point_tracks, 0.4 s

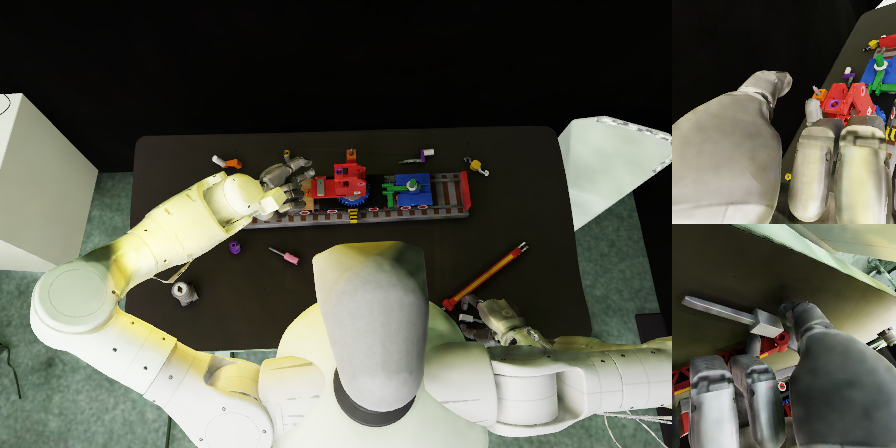R 322 233 1277, -45 19 87, -19 93 -30, 33, tips -33 -75 200, -30 -116 200, -15 -76 99, 4 -80 92, 22 -87 79. L -56 -120 1096, 83 -53 16, 10 43 90, 26, tips -34 87 194, -32 120 193, -12 79 97, 5 80 91, 24 86 80. Camera 1301, -1 -32 -95
0: (500.4, 315.8, 1.172)
1: (466.6, 307.0, 1.285)
2: (464.1, 328.2, 1.269)
3: (-0.033, -0.075, 0.200)
4: (-0.030, -0.116, 0.200)
5: (-0.015, -0.076, 0.099)
6: (0.004, -0.080, 0.092)
7: (0.022, -0.087, 0.079)
10: (261.7, 197.1, 1.077)
11: (311.3, 173.5, 1.117)
12: (308.2, 162.0, 1.075)
13: (-0.034, 0.087, 0.194)
14: (-0.032, 0.120, 0.193)
15: (-0.012, 0.079, 0.097)
16: (0.005, 0.080, 0.091)
17: (0.024, 0.086, 0.080)

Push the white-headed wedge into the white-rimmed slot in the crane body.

0: (500.2, 315.9, 1.172)
1: (466.5, 307.1, 1.285)
2: (464.0, 328.1, 1.269)
5: (-0.015, -0.076, 0.100)
10: (261.7, 197.1, 1.077)
11: (311.4, 173.8, 1.118)
12: (308.1, 161.7, 1.074)
14: (-0.032, 0.119, 0.193)
